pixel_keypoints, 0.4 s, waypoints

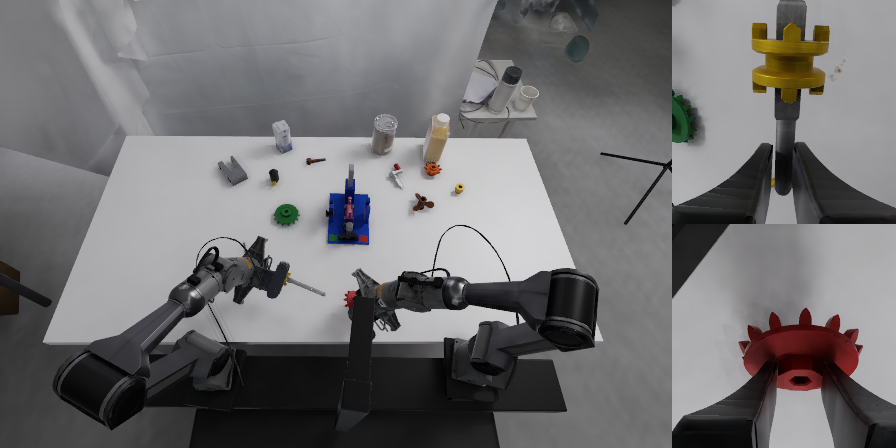R 62 192 890, -38 28 88, -57 -82 1, 26. L -182 112 899, 17 9 98, -36 93 -2, 10. Camera 927, 2 -52 -85

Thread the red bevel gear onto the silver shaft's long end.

R546635469512649455509636455 L407570500426573500428562500
